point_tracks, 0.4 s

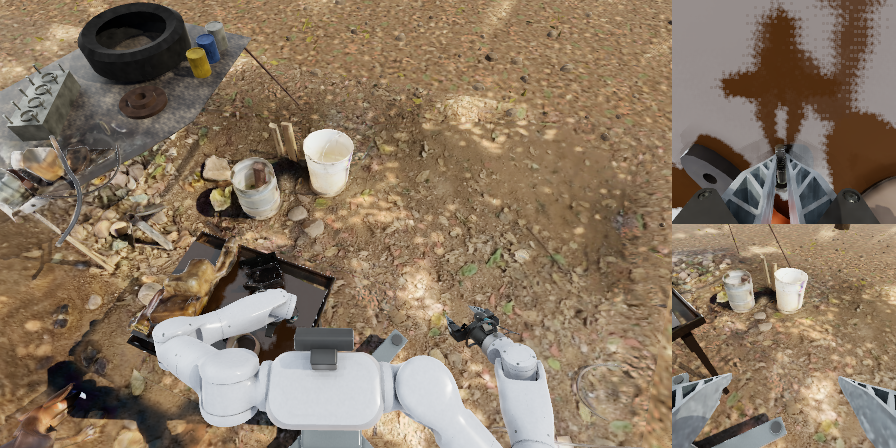R 388 279 1104, -27 -33 90, 94 -31 17, 82. L -250 370 1324, -26 46 85, -18 84 -51, 6. Camera 1336, 0 -52 -86
0: (484.4, 336.6, 0.995)
1: (445.0, 318.5, 1.095)
2: (473.5, 307.1, 1.112)
10: (273.2, 314.5, 1.222)
11: (268.8, 325.6, 1.317)
12: (270.7, 318.7, 1.330)

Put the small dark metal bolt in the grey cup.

10: (272.3, 312.7, 1.203)
11: (268.1, 323.2, 1.300)
12: (269.6, 317.9, 1.310)
